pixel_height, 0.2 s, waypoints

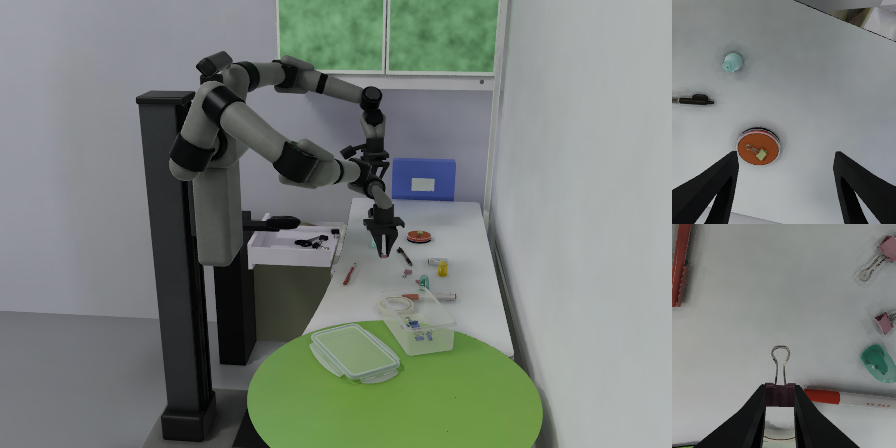R 131 721 1747, 2 100 -6, 99 -1 17, 17. L 123 619 2125, 1 100 0, -24 0 97, 60. Camera 815, 0 34 94, 100 0 0

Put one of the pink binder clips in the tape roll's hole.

R392264088498501500483 L374178196500500500501
